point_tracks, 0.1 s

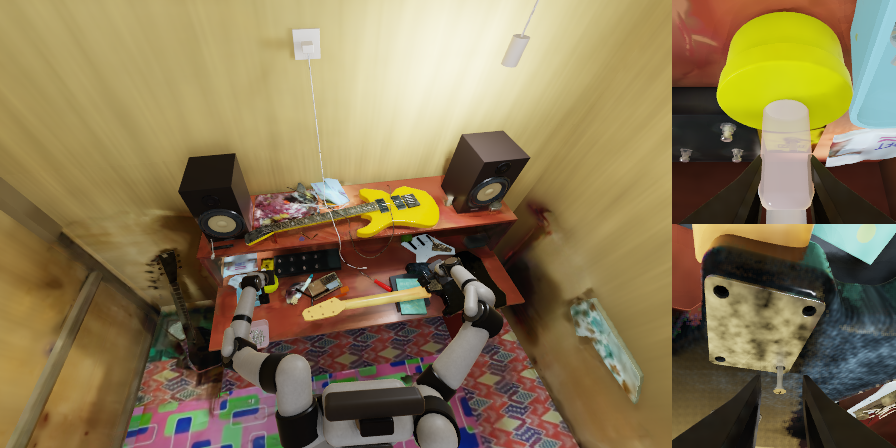R 478 252 1247, 22 51 83, -43 -72 55, 26. L -331 250 1273, -8 9 99, -99 11 -9, 27. Camera 1228, 0 -64 -77
0: (441.8, 268.8, 1.147)
1: (442.3, 282.5, 1.234)
2: (435.9, 274.3, 1.259)
10: (261.1, 279.8, 1.154)
11: (261.2, 277.4, 1.271)
12: (271.2, 276.1, 1.275)

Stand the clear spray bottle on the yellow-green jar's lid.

0: (442.1, 269.1, 1.146)
1: (440.7, 280.3, 1.240)
2: (437.9, 276.8, 1.251)
10: (261.1, 279.7, 1.154)
11: (258.5, 277.7, 1.270)
12: (273.8, 275.7, 1.276)
